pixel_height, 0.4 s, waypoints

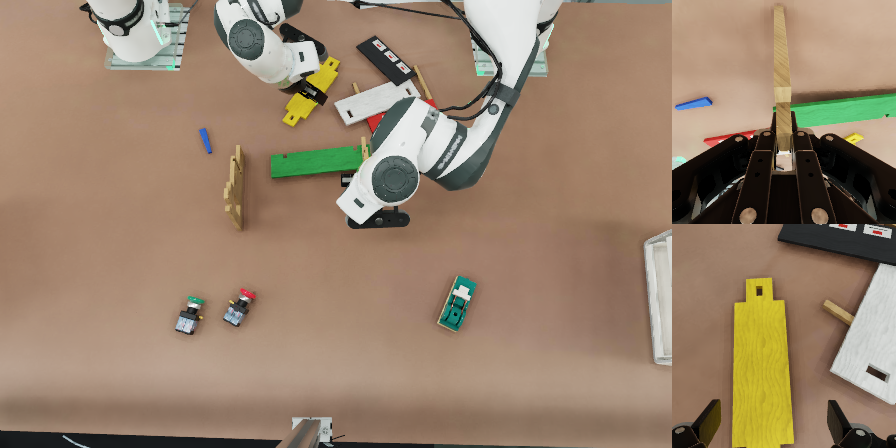R -79 968 707, 24 90 35, 81 1 -58, 89. L 70 913 432, -2 90 44, -100 -1 -3, 11. Camera 1033, 0 94 34, 100 0 0

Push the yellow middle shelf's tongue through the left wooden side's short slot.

R303085069500492500499 L368180119499499499489
